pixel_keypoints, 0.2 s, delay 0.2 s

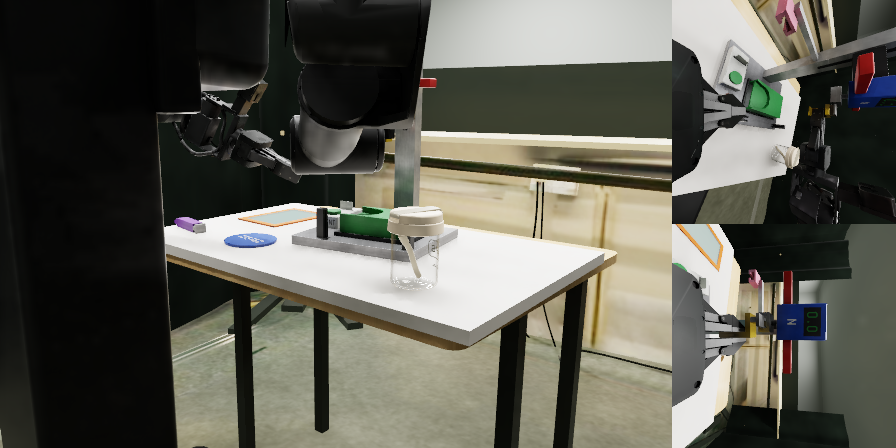R 88 -166 1041, 53 -17 83, 85 10 -52, 9. L -81 -96 1121, 84 51 -16, -29 20 -94, 0. Camera 276, 0 -98 -21

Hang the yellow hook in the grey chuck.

R518364506546359504557360508
